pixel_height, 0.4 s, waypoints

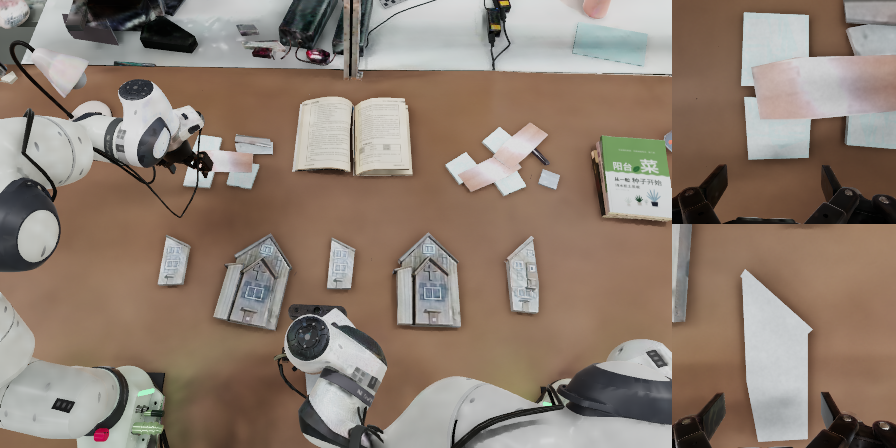R -58 1065 97, -1 100 0, 100 1 -2, 87. L -415 1064 590, 0 100 0, 99 0 -13, 87. Camera 1129, -1 93 38, 100 1 0

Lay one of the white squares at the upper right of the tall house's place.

R318359068500500499501 L198183004500500500501
